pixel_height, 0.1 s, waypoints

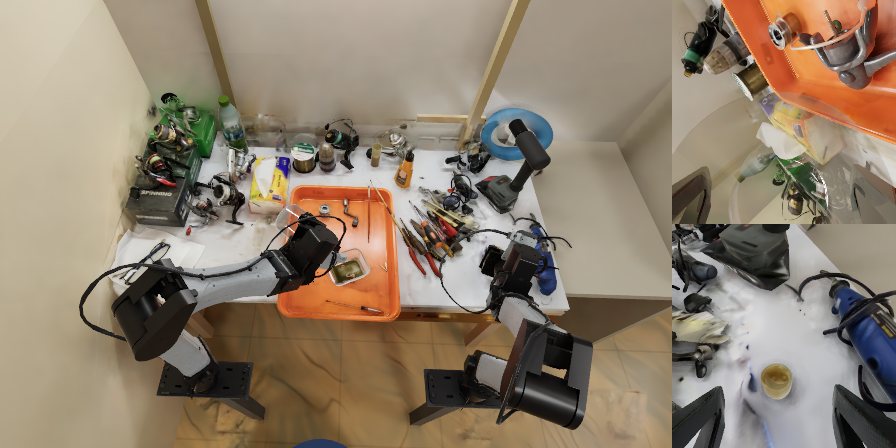R 437 874 457, 33 52 79, 92 0 -39, 64. L -82 822 496, -6 49 87, -45 76 -46, 81. Camera 960, 0 85 53, 100 0 0

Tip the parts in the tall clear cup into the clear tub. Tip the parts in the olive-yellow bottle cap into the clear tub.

R505253086499500500501 L273213141490458392495
